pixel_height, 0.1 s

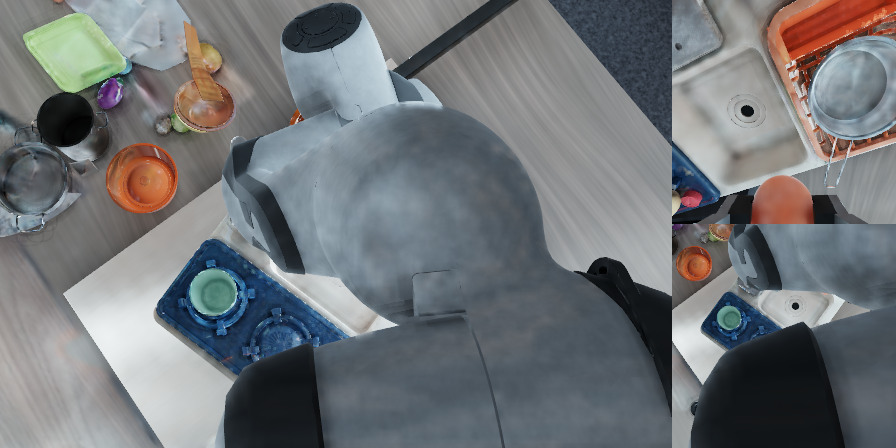R 52 921 179, 23 90 -38, 86 -1 50, 29. Camera 1122, 0 98 18, 100 0 0

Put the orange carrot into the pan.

R409169171501524500496
